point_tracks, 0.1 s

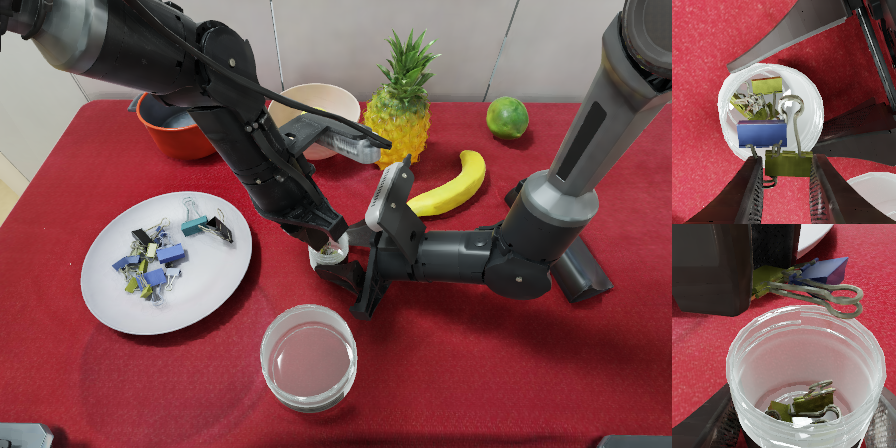R -4 39 507, -84 1 55, 35 -75 56, 51. L -28 12 452, 34 57 75, 67 41 -62, 19. Camera 458, -1 -59 -81
0: (419.6, 256.7, 0.442)
1: (323.0, 275.5, 0.487)
2: (342.2, 232.9, 0.527)
10: (263.9, 164.4, 0.362)
11: (323.3, 241.7, 0.440)
12: (302.2, 227.6, 0.464)

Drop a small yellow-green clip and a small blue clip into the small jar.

0: (419.6, 256.8, 0.442)
1: (323.6, 274.3, 0.489)
2: (341.6, 234.0, 0.526)
10: (275.1, 169.8, 0.369)
11: (331.3, 243.0, 0.448)
12: (312.2, 232.1, 0.469)
